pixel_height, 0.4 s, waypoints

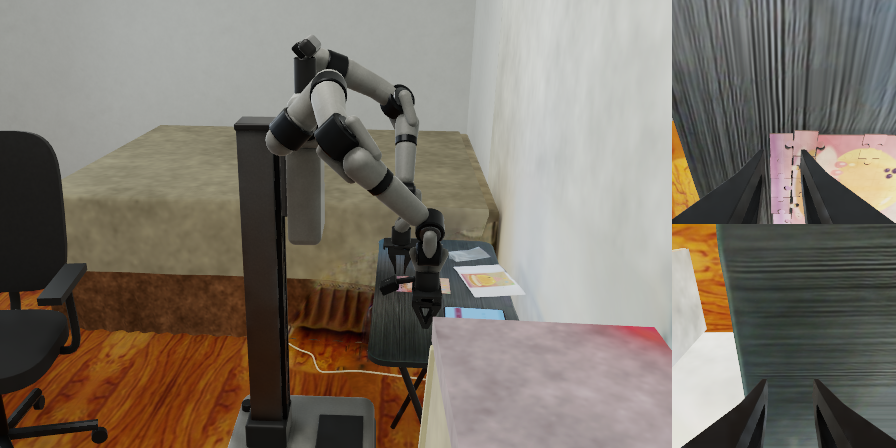R 212 741 1356, 1 100 0, 11 0 99, 28. L 192 795 1774, 0 100 0, 99 0 -10, 22. Base. Camera 822, 0 34 94, 100 0 0

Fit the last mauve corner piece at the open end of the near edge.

R425321081500500500499 L406253080499500500555 B500500500
